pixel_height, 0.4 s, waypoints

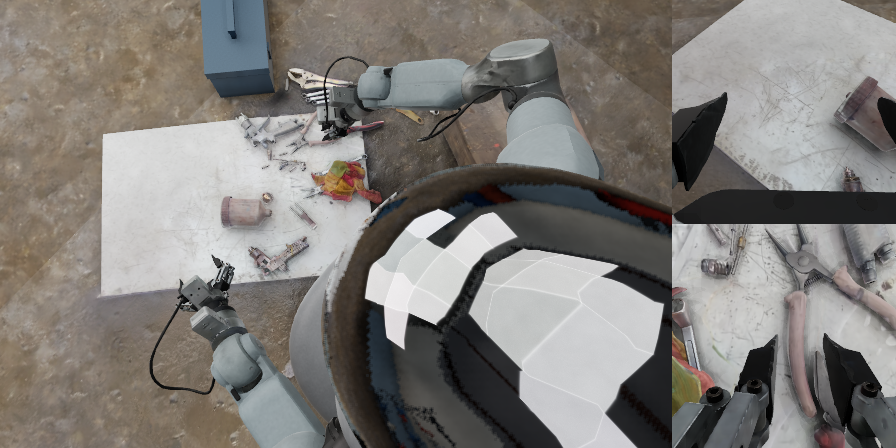R -38 1150 466, -47 88 -5, -9 0 100, 28. L -337 957 50, -51 59 62, 76 -2 65, 92. Camera 1219, 0 99 16, 100 0 0

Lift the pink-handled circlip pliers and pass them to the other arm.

R321142016500502500499
